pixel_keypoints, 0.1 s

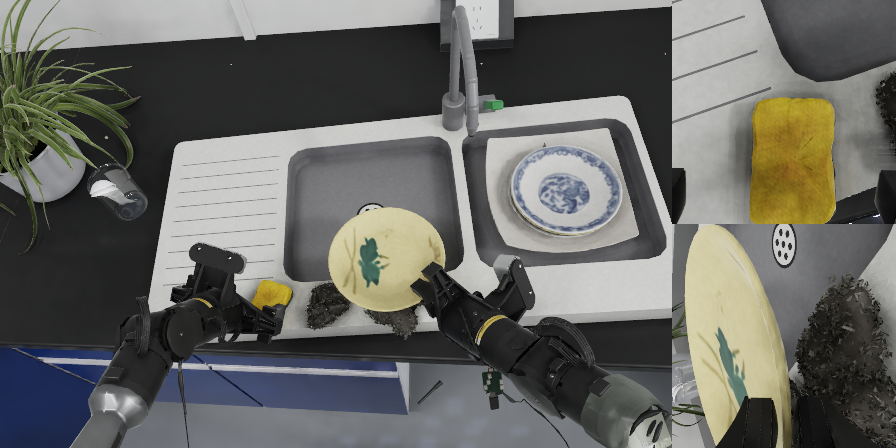R 122 95 754, -45 -27 85, 48 73 48, 5. L -129 113 812, 31 -5 95, 92 26 -29, 79. Camera 855, -16 -48 -86

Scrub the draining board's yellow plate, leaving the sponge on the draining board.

R648661500586597502591611498 L379641534451634528391604530
